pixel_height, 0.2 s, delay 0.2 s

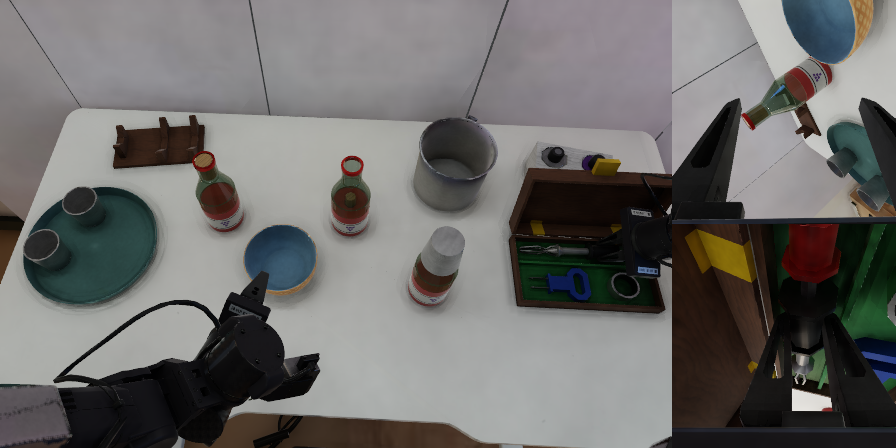R 453 761 360, -27 93 24, -4 24 -97, 21. L -108 614 218, 13 57 81, -39 78 -49, 76. Camera 790, 0 88 48, 100 0 0

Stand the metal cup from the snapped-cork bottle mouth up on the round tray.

R604251029500500500479 L351317170523521560501
